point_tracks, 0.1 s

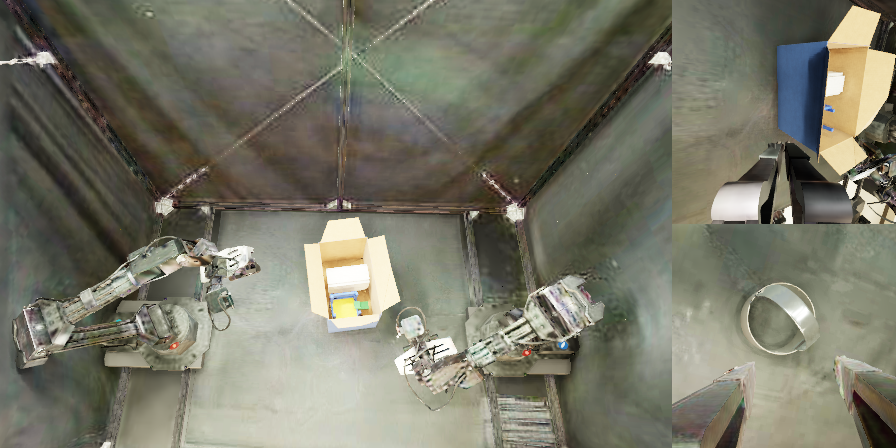R 231 320 1112, 10 -10 99, 90 -41 -13, 40. L -199 114 1019, 55 29 78, 82 -35 -45, 0. Camera 1239, 1 -44 -90
0: (427.0, 361.6, 0.993)
1: (411.3, 346.5, 1.116)
2: (431.8, 338.3, 1.108)
10: (218.4, 259.1, 0.925)
11: (258.8, 268.7, 1.015)
12: (252.9, 271.1, 1.024)

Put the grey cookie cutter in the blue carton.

0: (432.9, 351.5, 0.994)
1: (413.6, 345.3, 1.113)
2: (432.6, 334.1, 1.114)
10: (218.4, 259.0, 0.925)
11: (258.8, 268.7, 1.015)
12: (252.9, 271.1, 1.024)
